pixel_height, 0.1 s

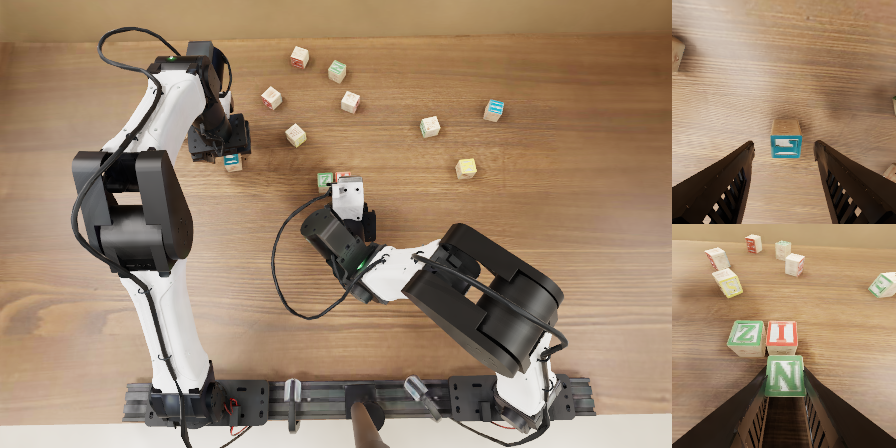R 12 771 297, -2 55 83, 100 -3 4, 29. L -220 747 385, 0 100 1, 99 0 17, 58. Camera 786, -1 95 31, 100 1 0

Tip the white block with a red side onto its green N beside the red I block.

R344197016499499502490 L232161022496500500500
